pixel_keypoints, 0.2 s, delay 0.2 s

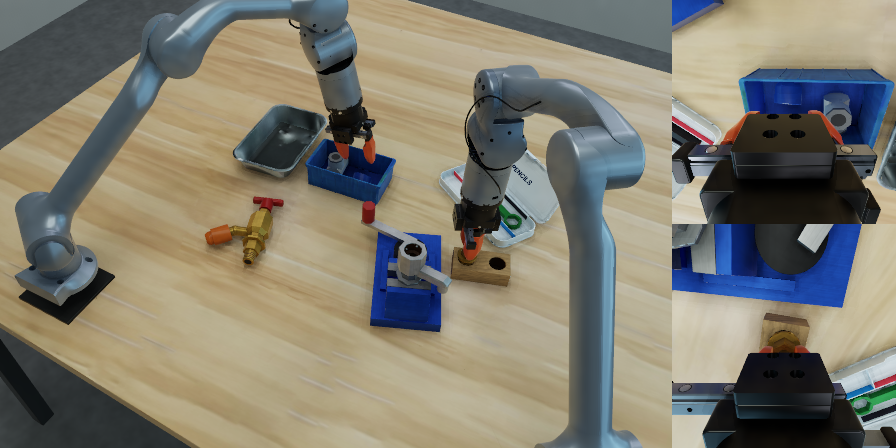R 222 41 1058, 0 67 74, 1 -74 67, 20. L 41 -125 1167, 21 65 73, -88 -20 43, 45. Camera 863, 0 -68 -74

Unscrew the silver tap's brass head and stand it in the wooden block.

R643465504632547510630533497 L509323500505395501539403499
